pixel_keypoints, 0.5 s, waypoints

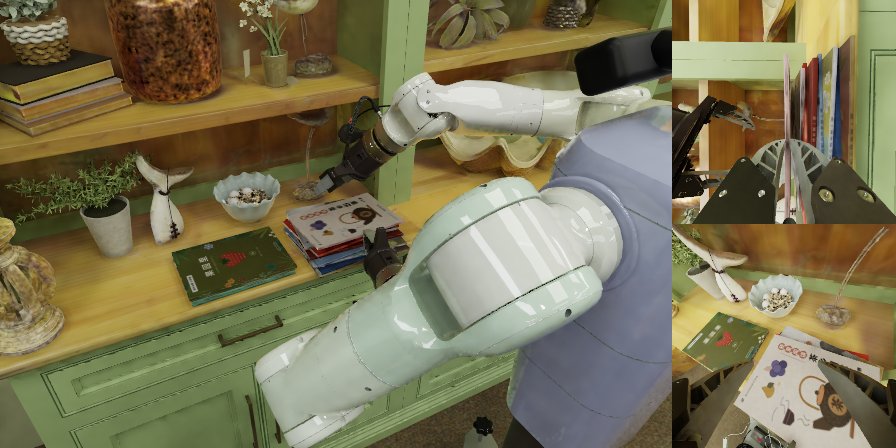R -10 -82 1078, -60 44 67, 60 -31 74, 78. L 65 26 1073, -29 -52 80, 1 84 55, 4. Camera 677, 0 -83 -56

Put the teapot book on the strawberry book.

R530401500 L463613415452560422451549424
